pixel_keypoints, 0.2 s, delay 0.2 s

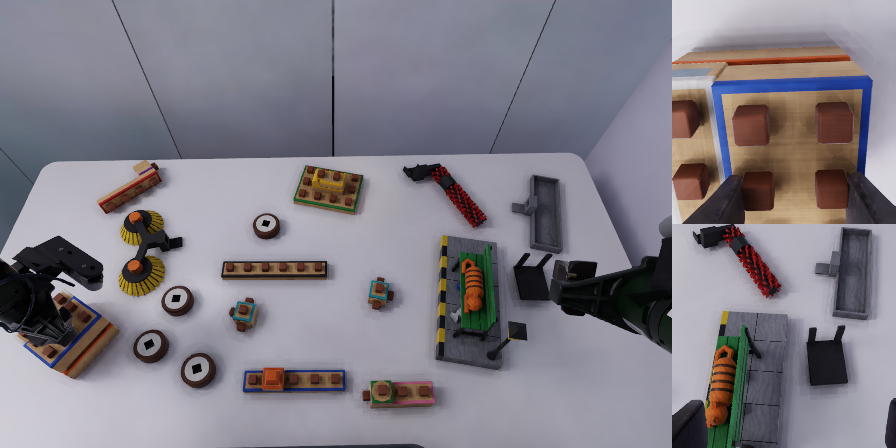R 291 55 466, 5 -19 98, 100 7 -3, 77. L -421 155 637, 0 57 82, 85 43 -29, 45. Camera 704, 0 -55 -83

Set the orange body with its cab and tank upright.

R844641500717569500809580499 L176612512230669518221659497
